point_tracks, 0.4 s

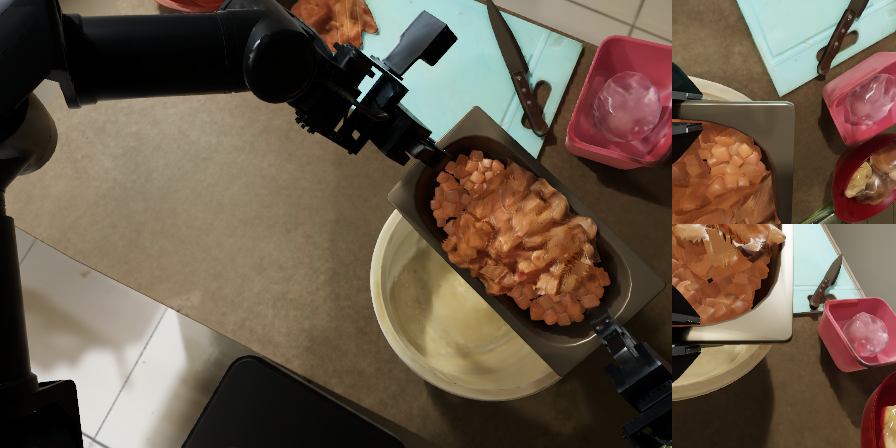R 346 133 677, 0 -44 90, 74 60 30, 16. L 136 -95 738, 66 26 70, 44 63 -64, 17. Camera 902, 0 -25 -97
0: (661.6, 398.9, 0.569)
1: (601.2, 321.2, 0.671)
2: (618.1, 336.7, 0.682)
10: (382.5, 121.1, 0.654)
11: (442.3, 162.8, 0.726)
12: (427.5, 148.0, 0.750)

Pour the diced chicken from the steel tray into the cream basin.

0: (669.5, 405.3, 0.565)
1: (617.2, 325.5, 0.667)
2: (626.9, 333.9, 0.672)
10: (391.6, 121.0, 0.650)
11: (451.8, 155.9, 0.724)
12: (444.1, 147.4, 0.736)
